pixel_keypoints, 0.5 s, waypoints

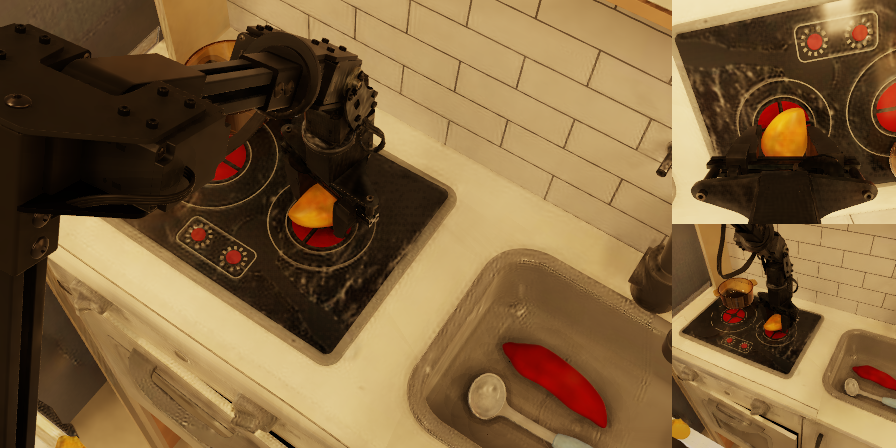R -6 -17 706, 0 51 86, -70 -62 36, 39. Camera 689, 0 -52 -86

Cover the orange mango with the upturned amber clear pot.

R492327493525501492465424497
